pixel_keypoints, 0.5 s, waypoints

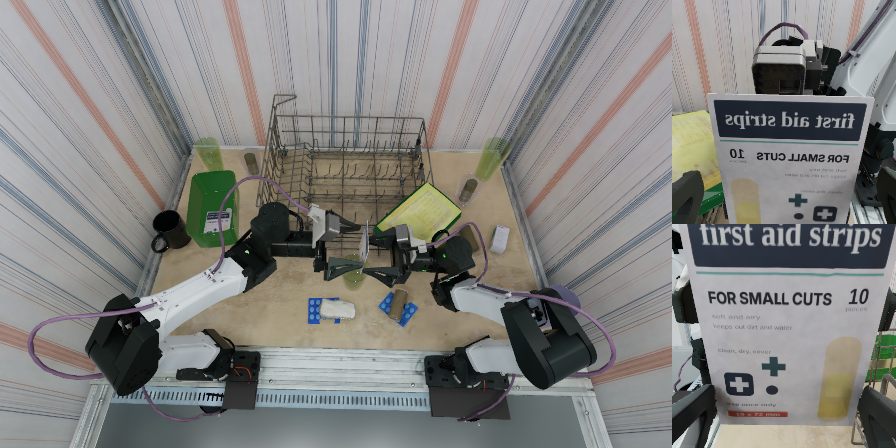R 69 70 785, -99 -7 -8, 2 -83 55, 74. L 43 47 748, 100 4 8, 2 81 -59, 90. Camera 952, 0 -54 -84

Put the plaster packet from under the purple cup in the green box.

R583552501531575503530523498 L471525495528566485527494486
